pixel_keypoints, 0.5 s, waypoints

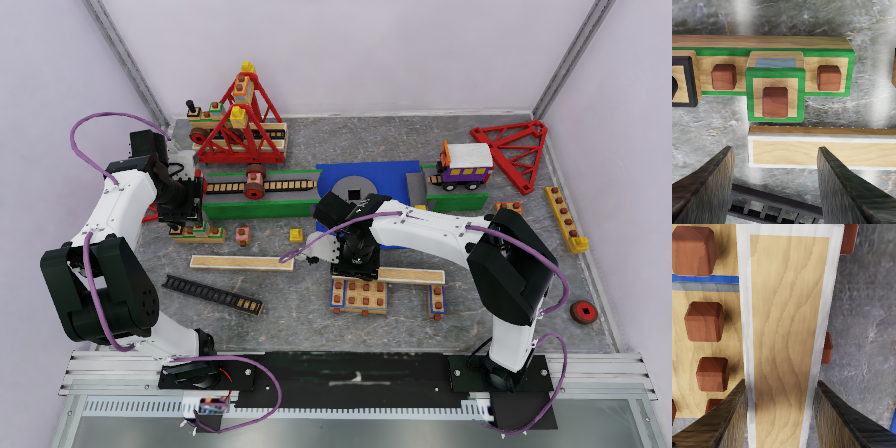R 69 110 851, -10 49 87, 7 -87 50, 31. L -338 -9 869, 3 16 99, 100 1 -3, 39. Camera 850, -3 -49 -87

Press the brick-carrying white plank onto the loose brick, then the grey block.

R542545517533593514534567511 L332479500368494500345494500
